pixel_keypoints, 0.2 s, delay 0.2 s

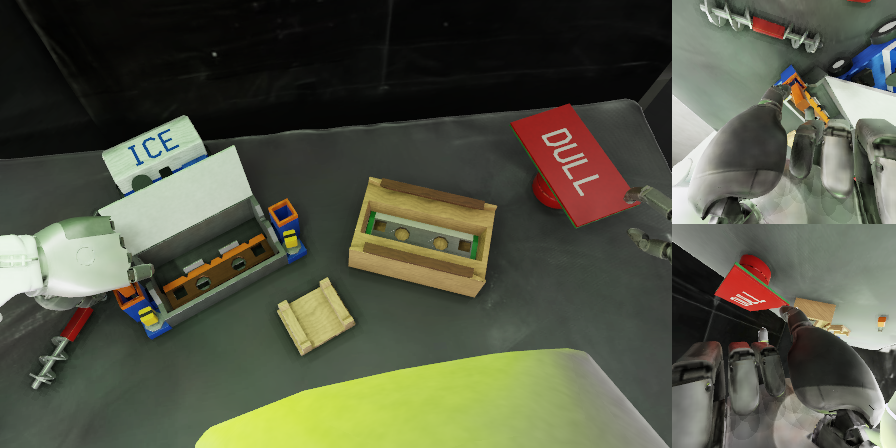R 409 -11 727, -32 -21 92, 25 92 30, 37, tips -49 -71 200, -47 -117 200, -25 -78 96, -5 -80 91, 14 -87 81. L -292 74 704, -18 18 97, 81 -53 25, 39, tips -49 71 197, -48 119 197, -26 76 99, -5 79 94, 13 84 83. Camera 784, 0 -44 -90

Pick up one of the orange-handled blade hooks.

R872519500796457499799519501t500499500i500500500r500500500 L259571506304565506260605504t500500500i500500500r500500500
